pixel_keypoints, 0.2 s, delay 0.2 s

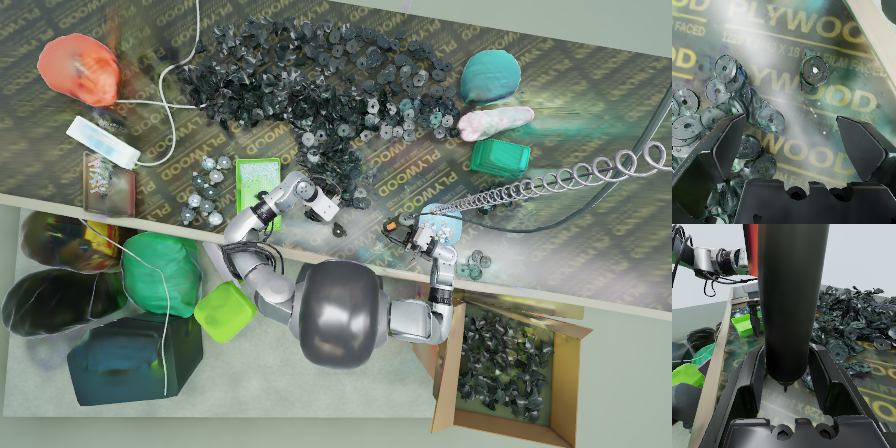R 146 6 686, -88 -46 7, 47 -87 15, 35. L -25 -46 768, 43 34 84, -66 75 3, 81. Camera 851, 0 -6 -100

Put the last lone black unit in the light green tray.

R590533500550508504553499496 L493460494481490508515482509
